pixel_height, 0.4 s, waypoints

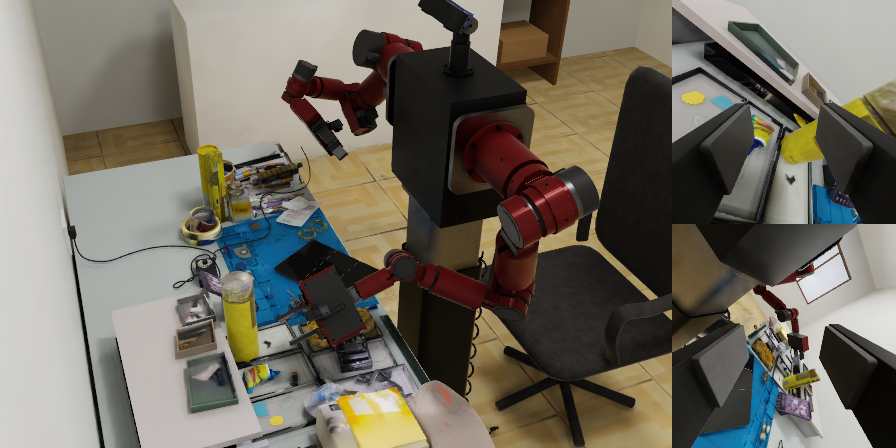R -1 1000 1815, 45 7 -89, -44 -85 -30, 54. L -98 1133 1263, -88 37 -29, -47 -60 65, 46. Camera 1276, 0 56 83, 100 0 0

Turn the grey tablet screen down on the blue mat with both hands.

R336147276500500500501 L296313156435538509501
